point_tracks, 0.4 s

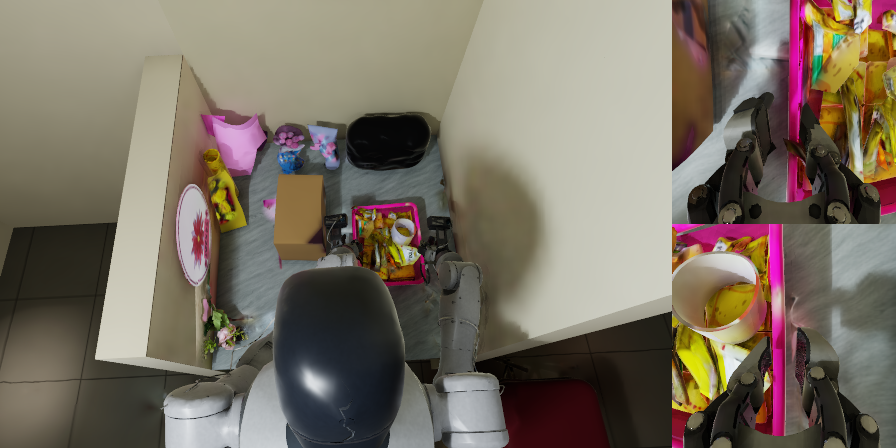R 291 62 1361, -20 -33 92, 97 4 23, 22. L 47 61 1360, 16 -25 96, 97 -14 -20, 22. Camera 1384, -2 -38 -92
0: (440.8, 257.9, 1.250)
1: (419.0, 242.7, 1.356)
2: (430.8, 243.2, 1.366)
10: (345.2, 254.4, 1.245)
11: (356.8, 242.0, 1.355)
12: (344.2, 243.6, 1.364)

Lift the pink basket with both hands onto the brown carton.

0: (439.0, 256.5, 1.260)
1: (417.3, 241.5, 1.366)
2: (429.4, 242.0, 1.376)
10: (346.3, 252.7, 1.256)
11: (357.6, 240.5, 1.366)
12: (345.5, 242.1, 1.375)
